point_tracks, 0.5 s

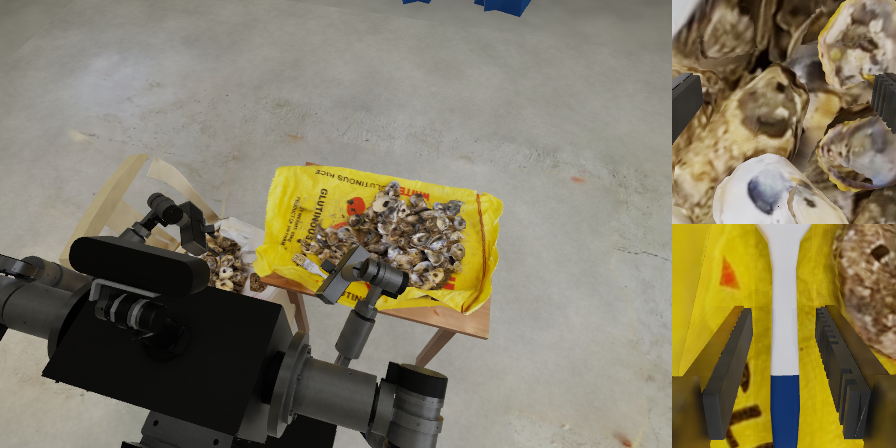R -22 156 1122, -30 19 94, 60 -73 33, 25. L -423 74 1345, 26 44 86, 27 82 -50, 65. Camera 1069, 0 -52 -85
0: (341.0, 275.0, 1.010)
1: (323.6, 283.6, 1.114)
2: (332.9, 271.6, 1.129)
10: (195.3, 230.4, 1.242)
11: (216.2, 255.6, 1.324)
12: (213.6, 235.1, 1.367)

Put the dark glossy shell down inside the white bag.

0: (341.9, 272.1, 0.988)
1: (324.0, 281.2, 1.092)
2: (333.6, 268.8, 1.108)
10: (193.0, 222.5, 1.202)
11: (214.0, 249.7, 1.282)
12: (213.3, 228.3, 1.326)
